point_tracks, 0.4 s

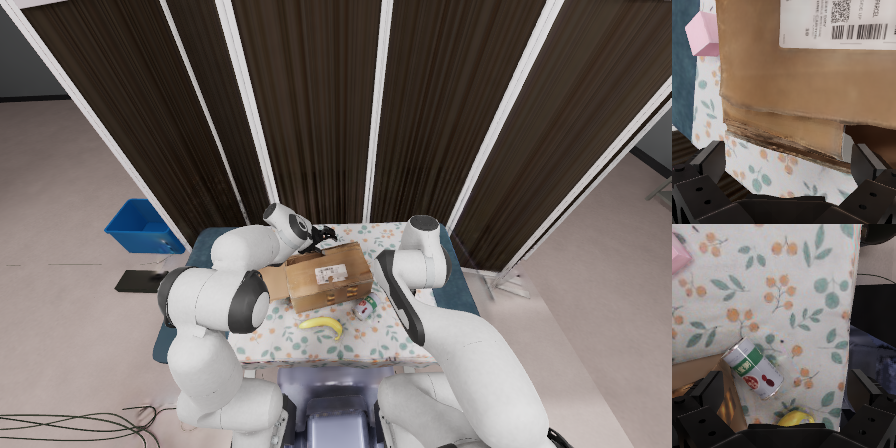R 226 214 906, 2 67 75, 4 75 -67, 85. L -36 91 1138, 58 42 70, -77 55 32, 85. Camera 1141, -2 -66 -76
0: (408.8, 267.6, 0.816)
1: (399.3, 273.4, 0.941)
2: (405.6, 301.3, 0.871)
10: (309.3, 234.3, 1.054)
11: (318.4, 251.5, 1.154)
12: (337.1, 238.7, 1.121)

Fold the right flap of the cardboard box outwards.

10: (311.6, 239.8, 1.083)
11: (320.3, 256.1, 1.184)
12: (338.6, 243.8, 1.151)
